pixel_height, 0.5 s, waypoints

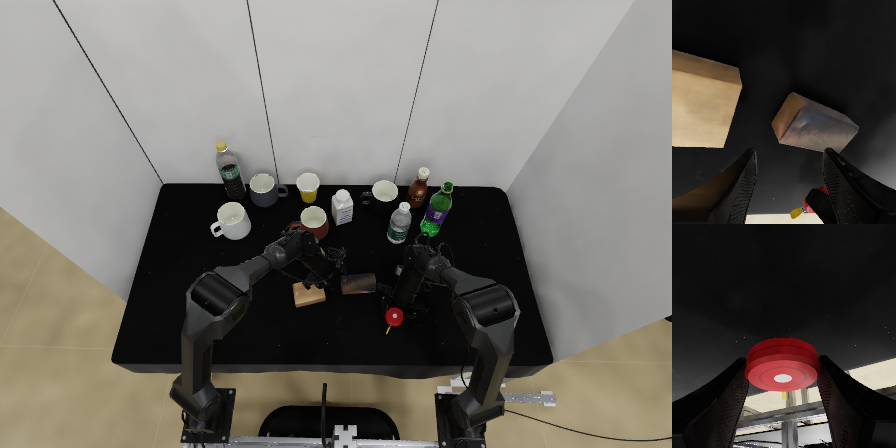R 180 1015 327, -18 90 -39, 88 -3 -47, 51. L 18 982 422, 43 90 -4, 74 -33 58, 50. Camera 1064, 2 85 52, 100 -2 0

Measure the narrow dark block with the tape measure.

R377297073500553500479 L336273095470428499500
